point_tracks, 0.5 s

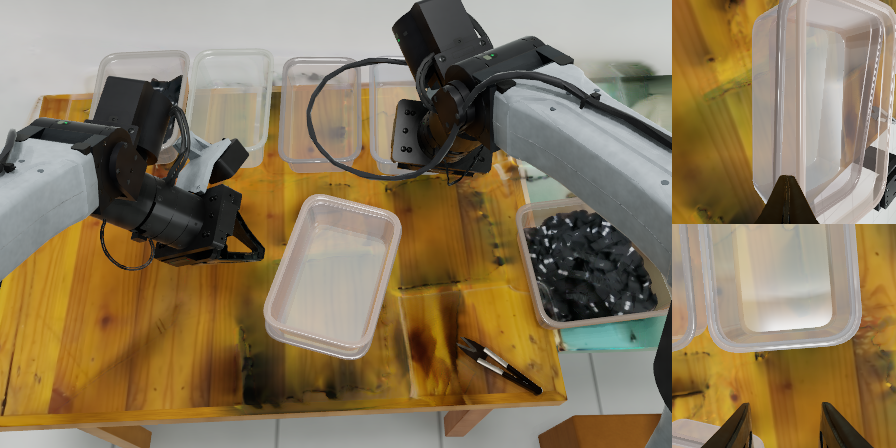R 105 -82 709, -6 9 99, 99 12 5, 34. L -92 29 674, 66 34 67, 74 -17 -65, 0. Camera 707, -2 -46 -89
0: (452.7, 128.3, 0.589)
1: (403.8, 150.3, 0.707)
2: (449.5, 156.3, 0.710)
10: (160.0, 211.1, 0.594)
11: (258.8, 248.7, 0.668)
12: (246.9, 251.2, 0.681)

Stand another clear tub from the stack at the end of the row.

0: (421.3, 191.8, 0.537)
1: (382.4, 201.2, 0.658)
2: (431.1, 214.1, 0.656)
10: (160.0, 211.4, 0.594)
11: (258.8, 248.9, 0.668)
12: (246.8, 251.4, 0.681)
